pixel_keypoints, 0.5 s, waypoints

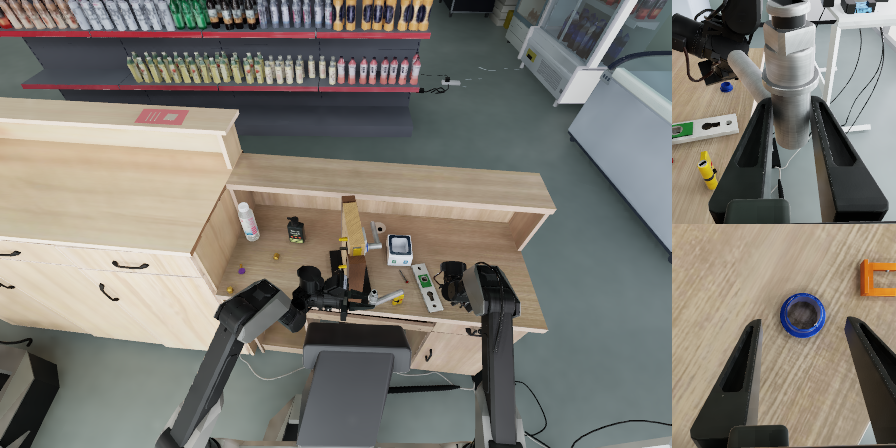R 468 251 1055, 65 24 72, 41 69 -60, 46. L 93 209 820, 100 6 -4, -7 76 -64, 20. Camera 1013, 0 -65 -76

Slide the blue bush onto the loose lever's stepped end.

R623611532627601533642628529 L490611500534621508534611492
